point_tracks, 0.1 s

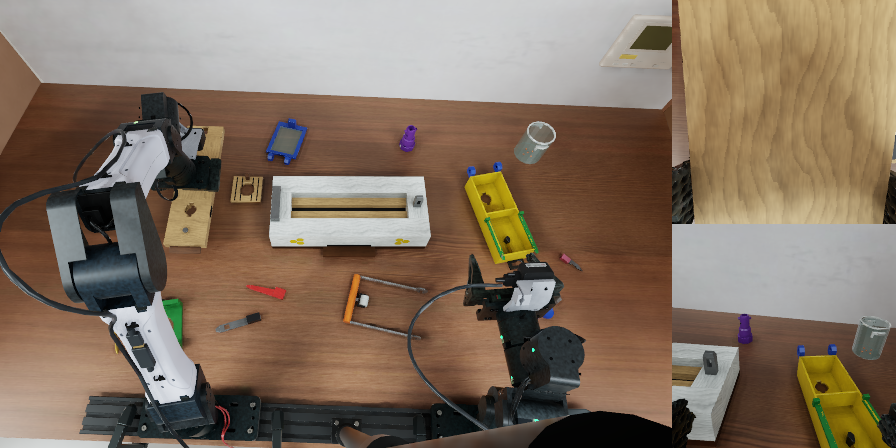R 271 62 705, -3 -86 52, 100 -5 -2, 89. L -293 -84 900, -1 19 98, 100 2 1, 80. Camera 836, 2 -45 -89
0: (520.5, 334.9, 0.643)
1: (468.5, 263.7, 0.706)
2: (536.0, 260.6, 0.703)
10: (174.9, 164.5, 0.782)
11: (219.3, 183.9, 0.900)
12: (171.0, 182.9, 0.899)

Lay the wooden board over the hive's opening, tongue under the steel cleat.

0: (520.5, 334.9, 0.642)
1: (468.5, 263.6, 0.706)
2: (536.1, 260.6, 0.703)
10: (179.4, 164.9, 0.779)
11: (214.4, 184.8, 0.896)
12: (186.4, 183.0, 0.898)
